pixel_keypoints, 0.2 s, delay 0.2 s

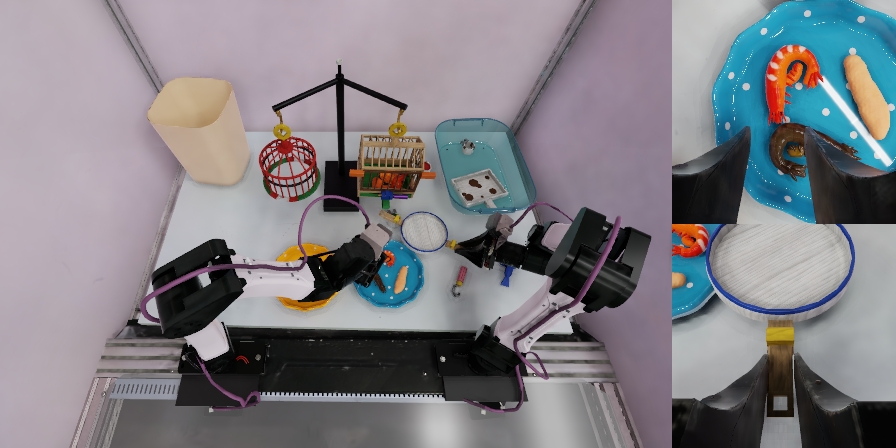R 335 63 876, -83 -27 49, 50 -75 43, 17. L 89 102 854, 58 -21 79, 73 57 -38, 38. Camera 849, -3 -51 -86

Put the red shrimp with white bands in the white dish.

R672557500623539504625531496 L509579499542562501527545497
